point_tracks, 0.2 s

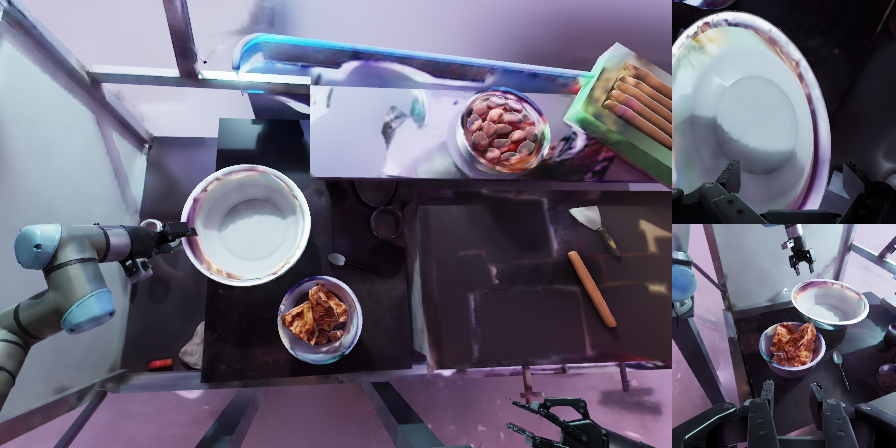R 326 344 545, -77 -12 62, 33 -92 23, 34. L -402 43 804, 32 2 95, -83 48 27, 87. Camera 993, 8 -22 -97
0: (607.6, 456.4, 0.470)
1: (515.5, 432.7, 0.539)
2: (521.2, 400.7, 0.551)
10: (141.0, 242.1, 0.690)
11: (169.3, 249.6, 0.819)
12: (197.6, 230.6, 0.789)

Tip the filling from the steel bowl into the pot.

done
